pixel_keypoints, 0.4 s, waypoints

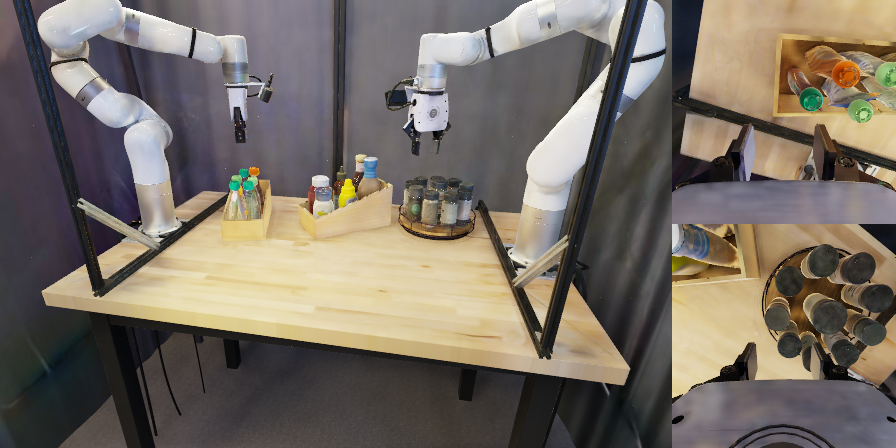R 257 -211 1135, 0 92 39, 94 -13 32, 54. L -310 -281 1290, 0 92 39, 14 38 -91, 49. Camera 502, 0 -92 -39

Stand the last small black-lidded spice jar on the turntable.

done
